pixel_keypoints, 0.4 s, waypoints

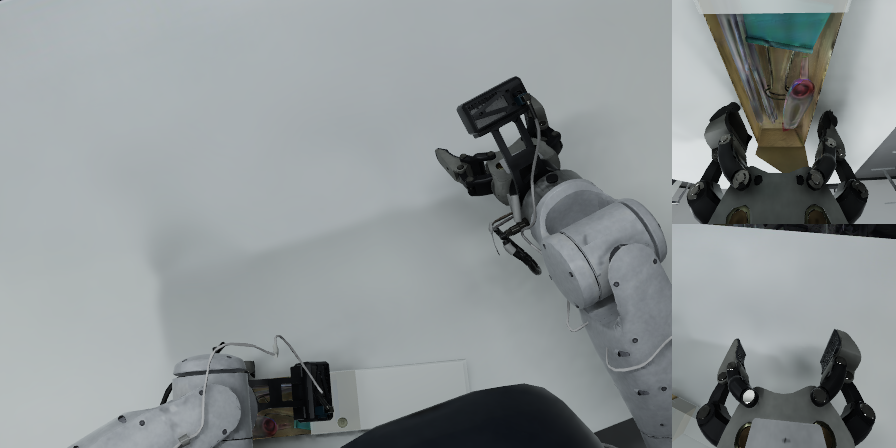R 167 -109 1134, -39 -57 73, 87 -48 9, 109. L -125 235 1218, 0 20 98, 10 97 -20, 95. Camera 1259, 0 -20 -98

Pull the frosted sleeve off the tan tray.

R699442500598396500688322500 L388780500403836502396730498
